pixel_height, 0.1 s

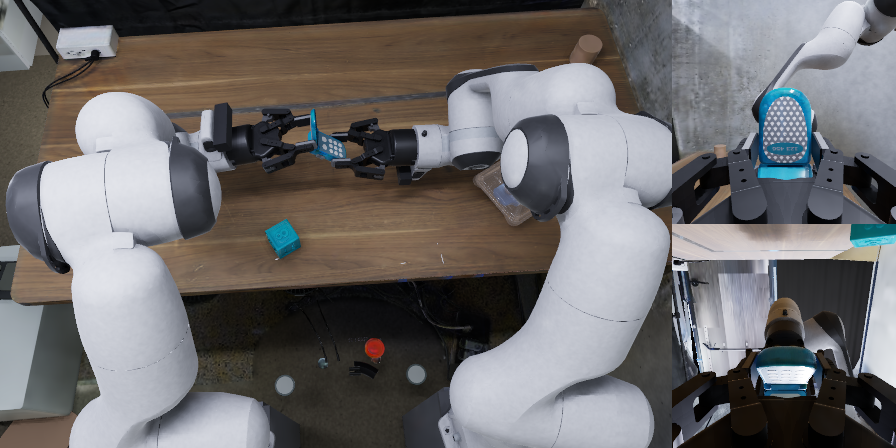R -13 909 564, -99 -7 -8, 8 -1 -100, 48. L -71 841 561, 98 -19 7, 7 -3 -100, 47. Camera 1085, -2 91 40, 100 2 0

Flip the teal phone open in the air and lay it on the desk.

R337149179500501506460 L307130252502500498460
